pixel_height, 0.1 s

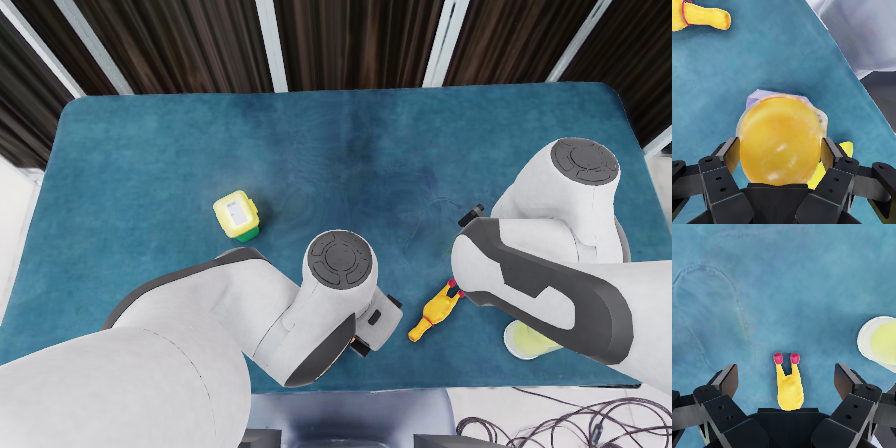R 258 724 240, 0 100 0, 64 0 -77, 85. L -2 757 143, -1 100 0, -61 0 -79, 71. Camera 860, -1 92 39, 100 1 0

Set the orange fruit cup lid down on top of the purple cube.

R487258135500500500501 L342315089500500499460
